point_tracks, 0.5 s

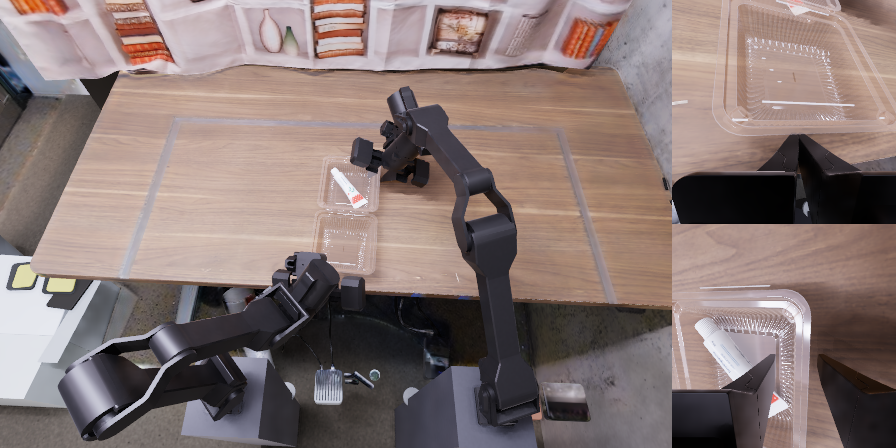R 98 -113 973, -36 33 87, 92 27 28, 31. L -10 111 853, 36 -24 90, 93 5 -35, 0. Camera 826, 0 -49 -87
0: (401.8, 152.6, 0.868)
1: (367.2, 173.5, 0.966)
2: (386.2, 179.9, 0.980)
10: (307.3, 300.3, 0.745)
11: (335.7, 277.2, 0.850)
12: (326.9, 276.3, 0.857)

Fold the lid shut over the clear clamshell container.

0: (400.4, 154.0, 0.872)
1: (370.1, 176.1, 0.973)
2: (381.2, 179.8, 0.981)
10: (307.3, 298.8, 0.747)
11: (335.7, 275.9, 0.852)
12: (326.8, 275.1, 0.859)
